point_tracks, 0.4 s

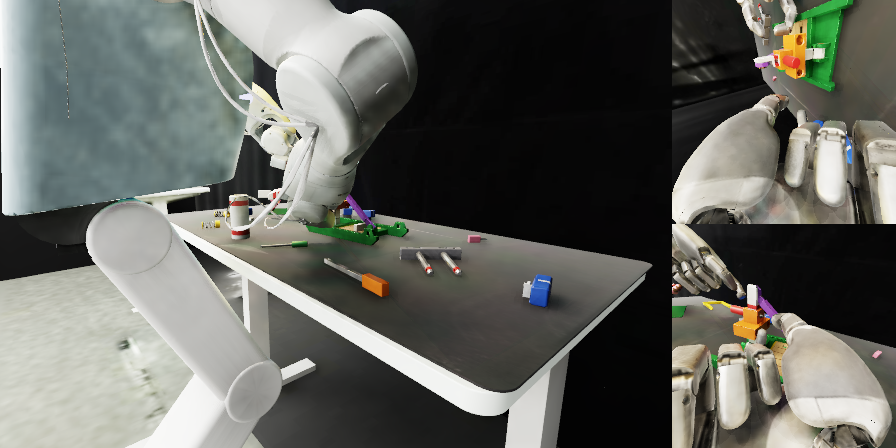R 3 -64 881, 33 -46 83, 44 -70 -56, 20, tips -35 -81 200, -31 -104 198, -18 -75 101, 2 -78 93, 20 -85 82. L -15 -116 1024, 44 66 -61, 38 48 79, 23, tips -45 84 194, -44 115 195, -21 77 100, 0 79 94, 18 86 83. Camera 200, 0 -98 -19
0: (319.8, 219.9, 0.781)
1: (333.7, 204.4, 0.892)
2: (340.6, 192.7, 0.869)
3: (-0.035, -0.081, 0.200)
4: (-0.031, -0.104, 0.198)
5: (-0.018, -0.075, 0.101)
6: (0.002, -0.078, 0.093)
7: (0.020, -0.085, 0.082)
10: (314.6, 161.9, 1.097)
11: (333.8, 188.6, 1.041)
12: (327.9, 180.2, 1.007)
13: (-0.045, 0.084, 0.194)
14: (-0.044, 0.115, 0.195)
15: (-0.021, 0.077, 0.100)
16: (0.000, 0.079, 0.094)
17: (0.018, 0.086, 0.083)

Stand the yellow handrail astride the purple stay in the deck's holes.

0: (319.8, 220.0, 0.781)
1: (333.5, 204.7, 0.892)
2: (340.8, 192.4, 0.869)
3: (-0.035, -0.082, 0.200)
6: (0.002, -0.078, 0.094)
10: (317.7, 162.4, 1.107)
11: (332.7, 193.5, 1.061)
12: (325.1, 187.1, 1.025)
